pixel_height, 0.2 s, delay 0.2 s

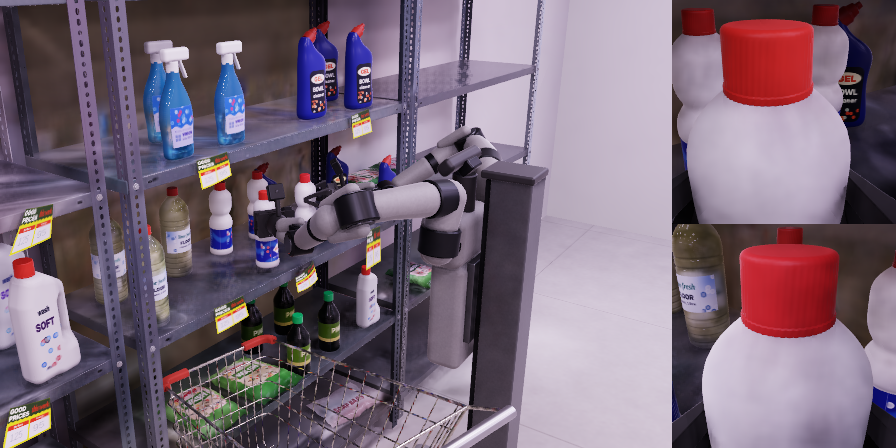R -86 637 1978, -99 2 -11, -11 1 99, 60. L -192 636 1815, -40 2 92, 92 0 40, 58. Base. Camera 802, 0 34 94, 100 0 0

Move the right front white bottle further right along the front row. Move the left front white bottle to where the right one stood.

R309194170500500501460 L269212170501502501460 B500500500
